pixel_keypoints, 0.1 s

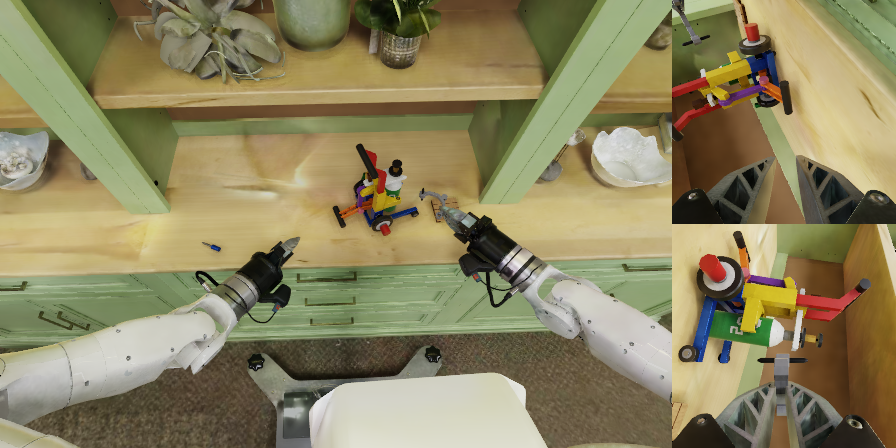R 246 -32 809, -66 -62 42, -15 -45 -88, 8. L -96 40 822, 54 -53 65, -44 47 76, 15. Camera 809, 0 -50 -87

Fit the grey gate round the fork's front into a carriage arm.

R654518525613469523613461533 L422579499455535501460521495
